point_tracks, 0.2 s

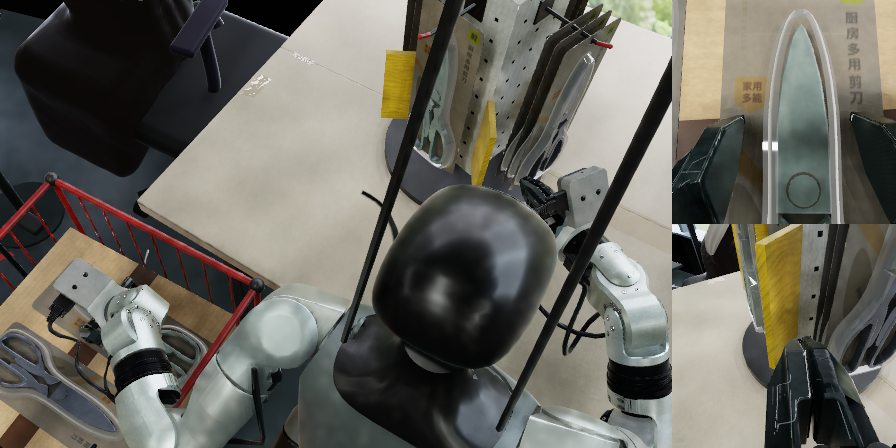R 237 -48 847, -42 -67 61, 91 -35 24, 0. L -331 126 967, -55 11 82, 51 -74 44, 58. Camera 870, 0 -52 -86
0: (590.3, 253.0, 0.774)
1: (520.6, 188.4, 0.845)
2: (534.1, 182.8, 0.850)
10: (127.5, 312.8, 0.868)
11: (119.7, 291.2, 0.984)
12: (83.0, 335.4, 0.950)

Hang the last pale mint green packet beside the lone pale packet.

0: (590.0, 253.0, 0.773)
1: (520.3, 188.4, 0.845)
2: (533.9, 182.9, 0.849)
10: (127.9, 313.0, 0.870)
11: (120.4, 291.1, 0.986)
12: (83.4, 335.8, 0.951)
